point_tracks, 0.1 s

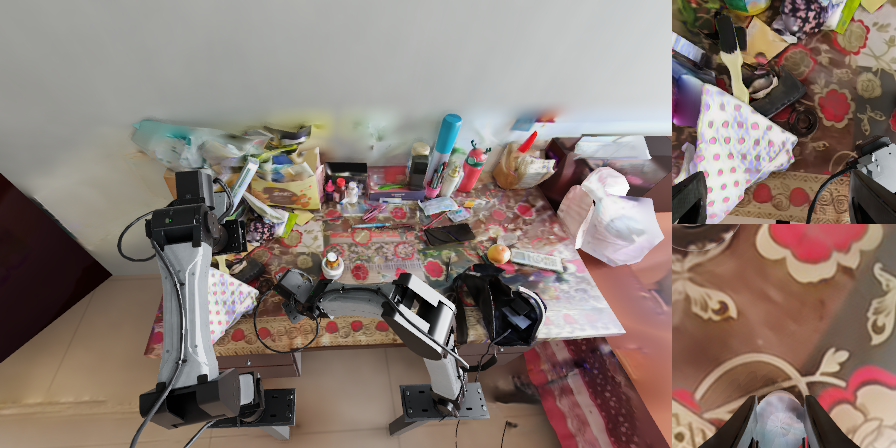R -114 235 912, -31 24 92, 80 -47 38, 23. L -251 42 694, -11 17 98, 98 -13 13, 71. Camera 887, 2 -62 -78
0: (306.1, 303.7, 0.801)
1: (291.0, 307.8, 0.904)
2: (303.4, 299.5, 0.920)
10: (208.2, 236.0, 0.577)
11: (244.8, 240.0, 0.700)
12: (203.0, 245.7, 0.688)

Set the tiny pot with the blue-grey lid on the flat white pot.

0: (306.1, 299.9, 0.784)
1: (290.5, 302.2, 0.888)
2: (300.3, 295.9, 0.901)
10: (208.2, 236.0, 0.577)
11: (244.8, 240.0, 0.700)
12: (203.0, 245.6, 0.688)
